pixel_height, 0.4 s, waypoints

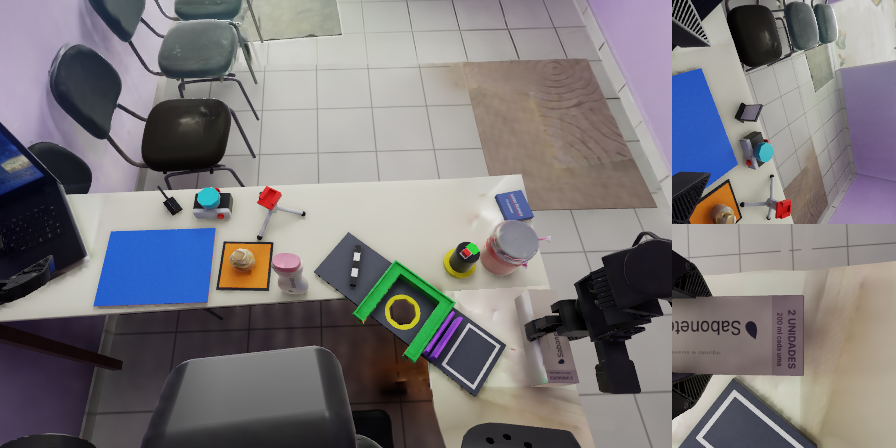R 427 835 165, 0 100 -1, -100 0 1, 54. L -520 640 276, 29 58 76, 93 0 -36, 103. Camera 919, 0 89 45, 100 0 0

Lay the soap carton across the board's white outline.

R534337089500515500460
